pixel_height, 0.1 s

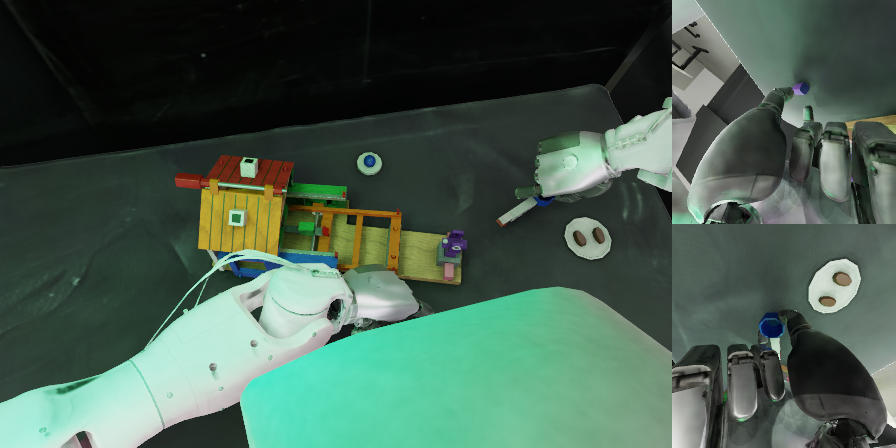R 348 747 400, 10 95 28, 97 -3 -23, 34, tips -48 -73 199, -46 -118 200, -25 -78 97, -5 -81 92, 14 -86 82. L 111 761 157, 38 87 -31, 62 0 78, 30, tips -47 75 196, -46 113 196, -27 76 99, -5 78 94, 13 84 84. Camera 799, 0 91 42, 100 0 0

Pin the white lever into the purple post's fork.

R545192052500500500483m500500500 L411343031501499501502t500500500i500499500l500500500
